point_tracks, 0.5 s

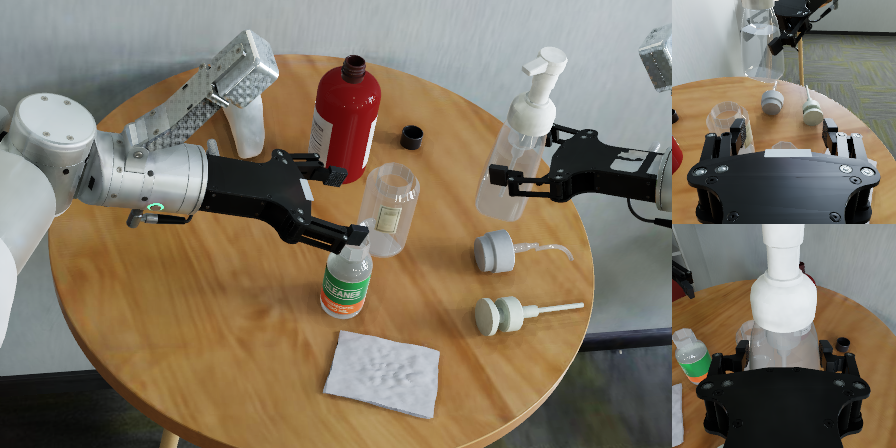R 178 -65 864, -82 -18 54, 53 -57 63, 62. L 2 -18 799, 86 13 49, 25 73 -63, 65. Camera 717, 13 -67 -73
0: (646.5, 175.7, 0.799)
1: (503.3, 179.2, 0.838)
2: (537.5, 135.0, 0.889)
10: (214.2, 183.8, 0.740)
11: (351.3, 239.2, 0.772)
12: (327.0, 170.9, 0.826)

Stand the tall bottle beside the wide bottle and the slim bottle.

0: (615.8, 226.6, 0.796)
1: (479.1, 229.1, 0.835)
2: (491.0, 202.0, 0.862)
10: (214.4, 183.5, 0.741)
11: (351.2, 238.7, 0.773)
12: (327.3, 171.2, 0.826)
